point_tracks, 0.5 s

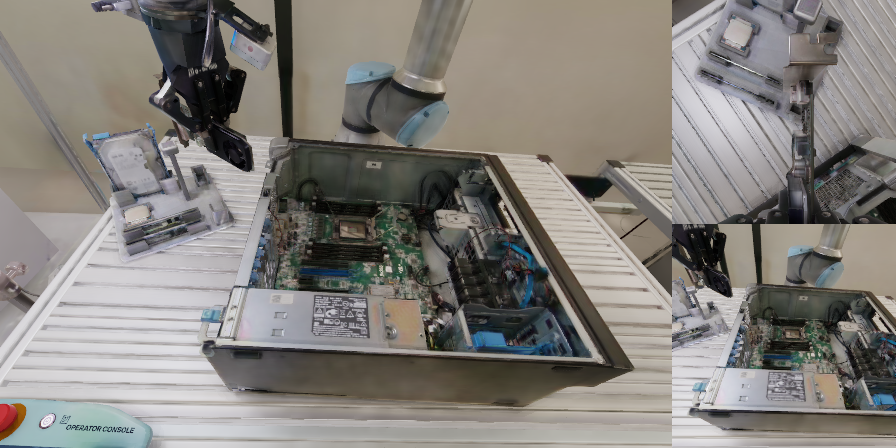R -176 -126 433, -7 65 76, 57 -60 56, 15. Camera 484, 8 -69 -72
0: (191.1, 49.1, 0.342)
1: (206.6, 144.0, 0.423)
2: (225.4, 133.7, 0.442)

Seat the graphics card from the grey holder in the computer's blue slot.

0: (355.5, 89.0, 0.294)
1: (343.9, 187.7, 0.375)
2: (344.1, 177.9, 0.389)
